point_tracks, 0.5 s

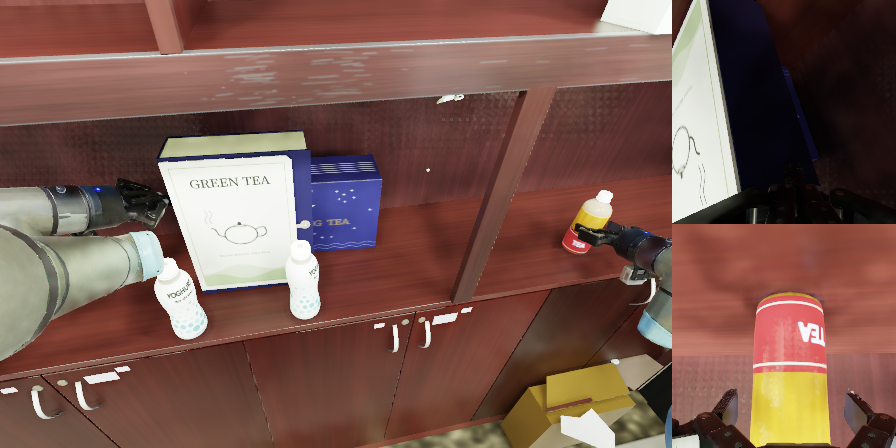R 680 5 927, -7 -34 94, -100 4 -6, 87. L -340 -51 718, 48 -15 87, -73 -62 29, 1. Camera 688, 1 -77 -64
0: (631.0, 243.4, 0.815)
1: (611.2, 225.0, 0.930)
2: (572.8, 226.6, 0.924)
10: (110.1, 205.6, 0.615)
11: (167.6, 196.3, 0.721)
12: (173.5, 202.3, 0.715)

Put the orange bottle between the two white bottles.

0: (623.1, 239.2, 0.834)
1: (597.7, 222.1, 0.949)
2: (574.0, 223.0, 0.945)
10: (110.1, 205.6, 0.615)
11: (167.6, 196.4, 0.721)
12: (173.5, 202.3, 0.715)
